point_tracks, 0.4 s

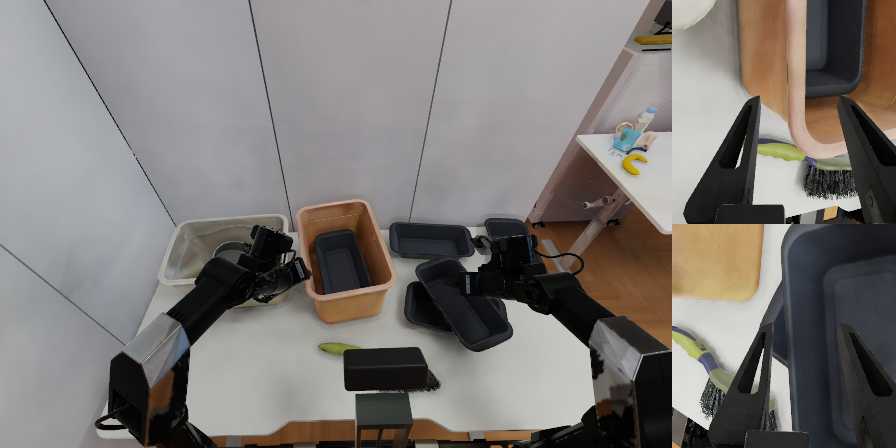R 277 138 749, -46 12 88, 89 7 45, 41. L -84 126 731, 36 15 92, 84 -47 -26, 49. Camera 815, -3 -69 -72
0: (499.5, 284.8, 0.643)
1: (443.7, 282.4, 0.735)
2: (462.4, 282.1, 0.763)
10: (270.9, 279.4, 0.620)
11: (311.9, 272.2, 0.722)
12: (287.6, 284.9, 0.740)

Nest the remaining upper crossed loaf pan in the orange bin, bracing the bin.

0: (524.5, 297.5, 0.637)
1: (465.0, 290.6, 0.731)
2: (483.6, 289.1, 0.758)
10: (268.7, 280.4, 0.614)
11: (311.2, 271.5, 0.714)
12: (286.5, 284.6, 0.734)
